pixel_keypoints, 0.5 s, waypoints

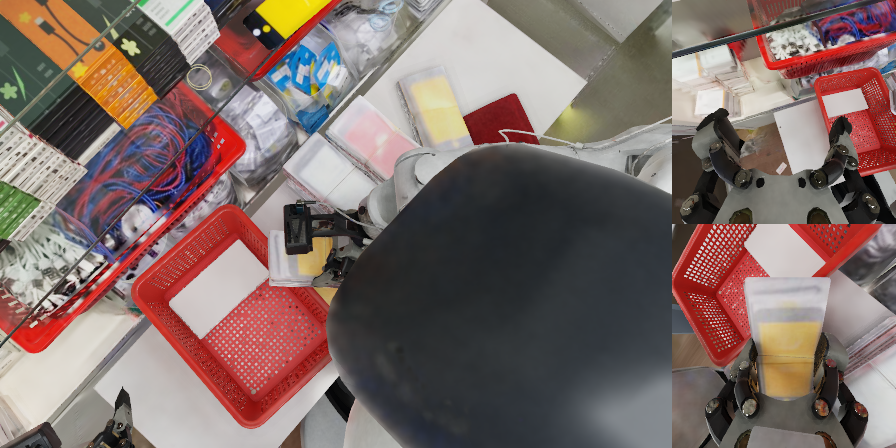R -33 55 1036, -62 40 67, -7 -88 46, 80. L -332 248 844, -42 -59 69, 86 -51 9, 120. Camera 1100, 0 -19 -98

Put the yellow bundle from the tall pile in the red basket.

R520524454481590485477534461
